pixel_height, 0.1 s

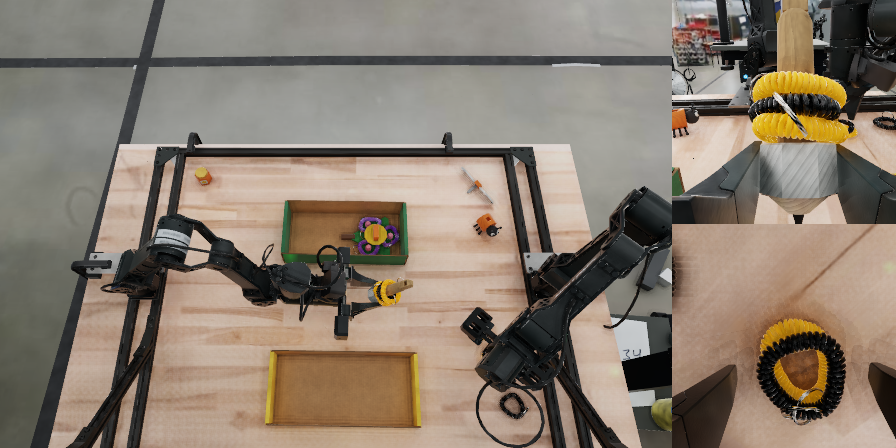R 333 1020 147, 0 100 -3, -72 2 69, 71. L 76 927 254, 100 4 -3, -3 0 -100, 36. Camera 1047, -1 91 41, 100 1 0

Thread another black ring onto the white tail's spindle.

R494354018500500500460 L378294120500500500464
